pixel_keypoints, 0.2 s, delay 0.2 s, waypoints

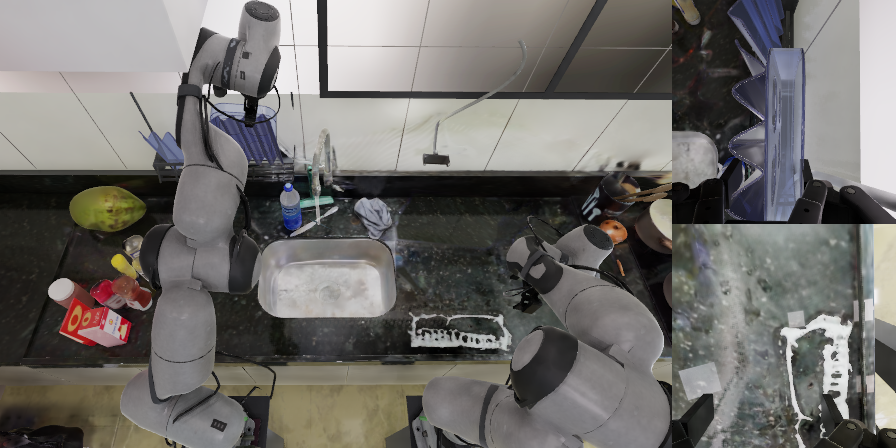R 515 200 1168, -13 50 86, -14 85 -51, 88. L -236 -297 1108, -27 35 90, -1 -93 36, 52. Camera 1257, 1 -52 -86

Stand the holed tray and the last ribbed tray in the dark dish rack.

R701579500676578500679630500 L419306519417340512416355524
